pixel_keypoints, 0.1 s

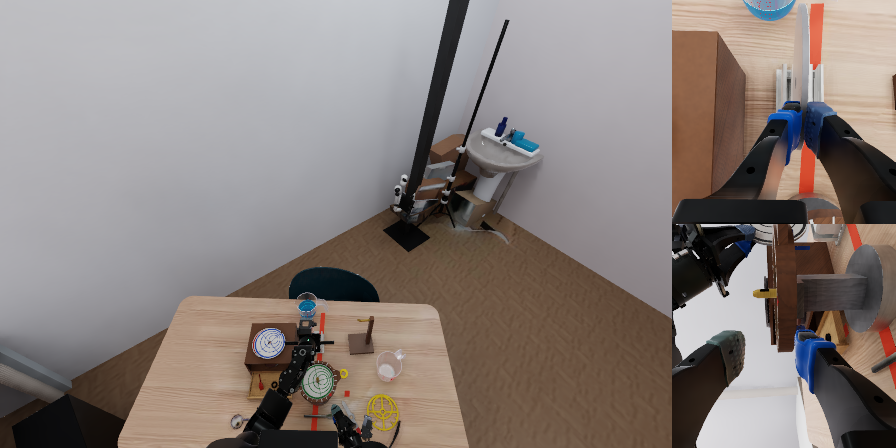R -3 593 934, -51 -56 66, 3 75 66, 35. L -91 410 1075, 0 9 100, 100 -1 1, 4. Camera 1204, 1 -71 -71

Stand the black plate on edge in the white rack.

R520838500499773497499784503 L472684504477668503473669503
